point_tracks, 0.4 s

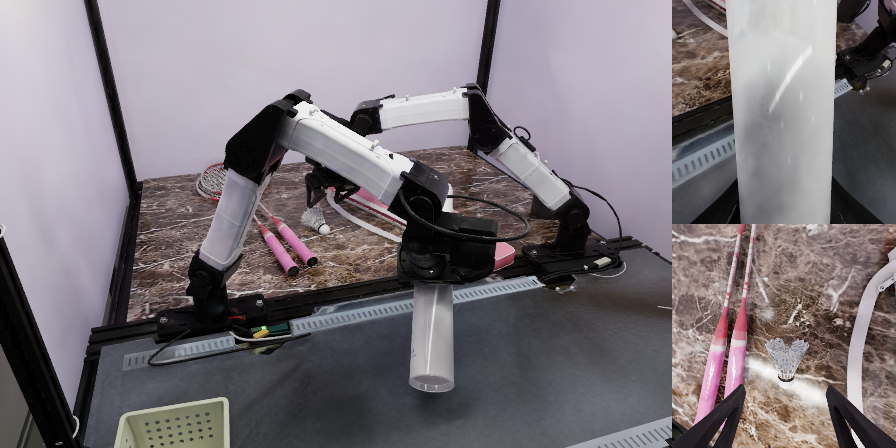R -30 -57 1197, -37 67 64, 78 -15 61, 79. L 172 88 856, 26 35 90, 96 -5 -27, 62. Camera 618, 0 -87 -49
0: (342.4, 163.7, 1.120)
1: (307.5, 203.1, 1.167)
2: (339.5, 198.2, 1.226)
10: (427.5, 254.1, 0.748)
11: (458.3, 273.6, 0.845)
12: (410.5, 274.5, 0.867)

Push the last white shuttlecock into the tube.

0: (331.3, 183.7, 1.162)
1: (297.5, 220.5, 1.209)
2: (329.4, 215.0, 1.270)
10: (427.5, 254.1, 0.748)
11: (456.3, 273.6, 0.846)
12: (412.4, 274.5, 0.866)
